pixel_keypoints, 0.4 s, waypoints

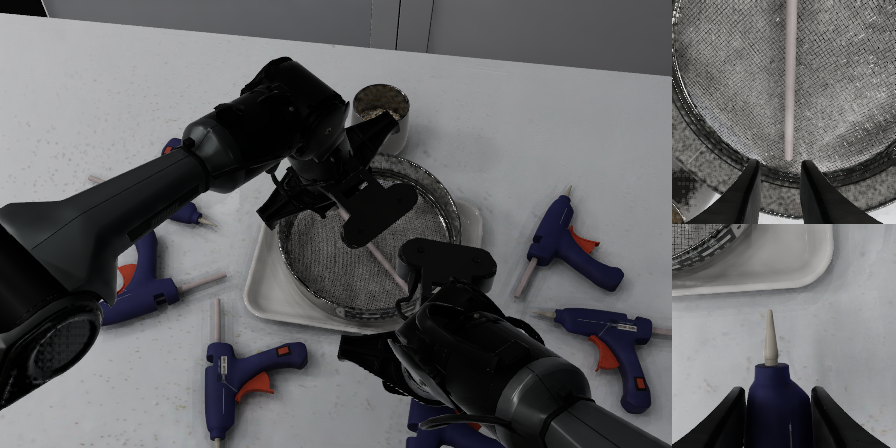R 89 142 672, 8 33 94, 98 17 -14, 30. L 5 -33 784, 16 27 95, -79 61 -4, 21. Camera 718, 0 -57 -82

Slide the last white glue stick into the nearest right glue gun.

R604689490585717490607723496 L484392497491467498517437498
